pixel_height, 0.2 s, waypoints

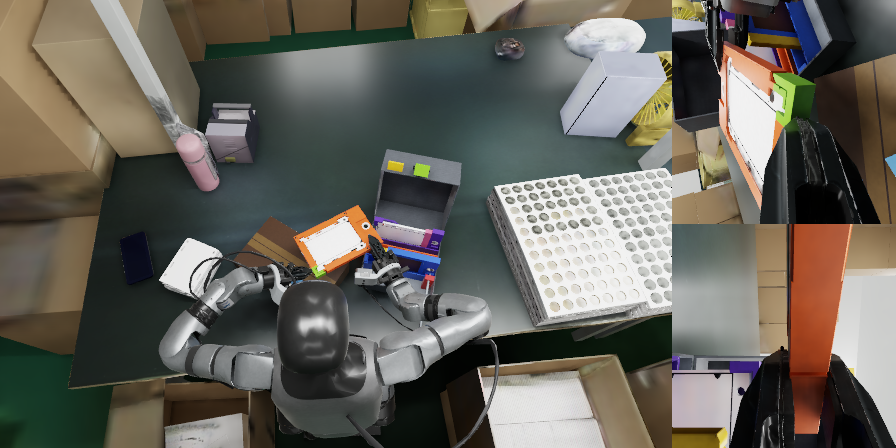R 69 953 465, -43 0 90, 1 -100 1, 14. L -92 946 374, 81 49 33, -37 86 -35, 0. Camera 1120, -2 88 47, 100 2 0

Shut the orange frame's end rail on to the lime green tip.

R372239167502502499486 L302271183503495498500
